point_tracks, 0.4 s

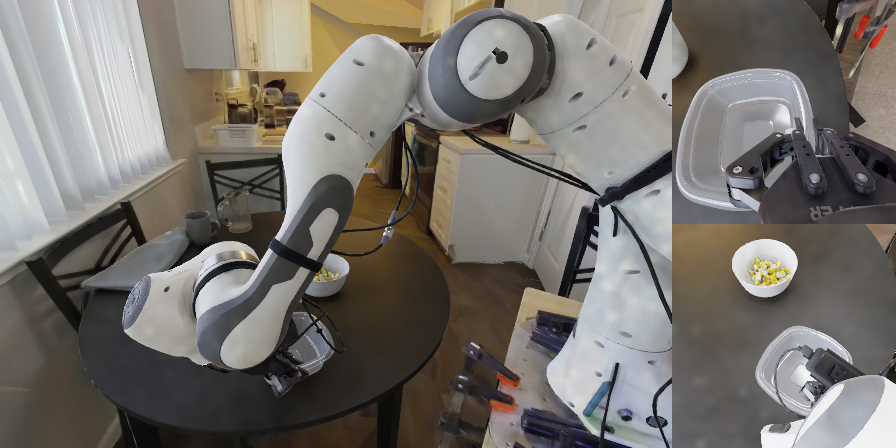R -71 284 641, 53 54 65, 41 51 -76, 18. Camera 578, 1 -91 -41
0: (257.0, 352.5, 0.562)
1: (296.3, 362.4, 0.655)
2: (302.6, 378.9, 0.626)

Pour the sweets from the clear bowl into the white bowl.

0: (251.8, 356.7, 0.570)
1: (292.6, 367.9, 0.658)
2: (295.7, 377.0, 0.643)
